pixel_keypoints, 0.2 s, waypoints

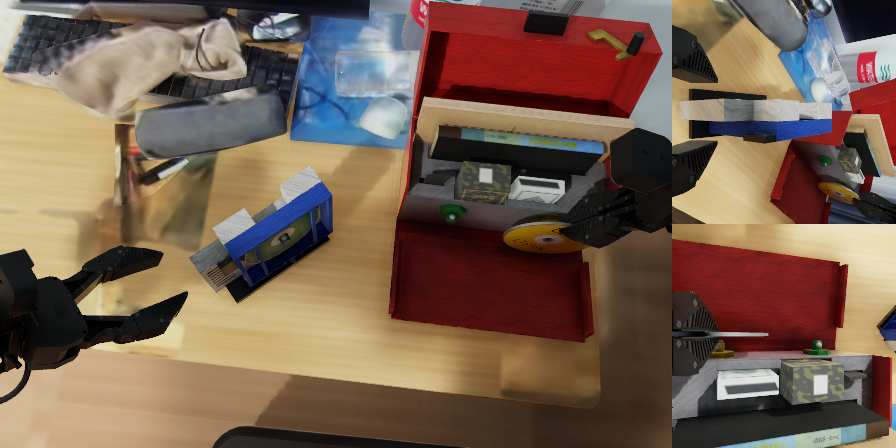R 305 5 757, -37 27 89, 12 -94 33, 4. L -207 69 724, 67 -25 70, 58 77 -27, 56. Camera 835, 0 -33 -94

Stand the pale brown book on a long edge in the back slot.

R816455503737510504737489502 L236636500349623499316545501
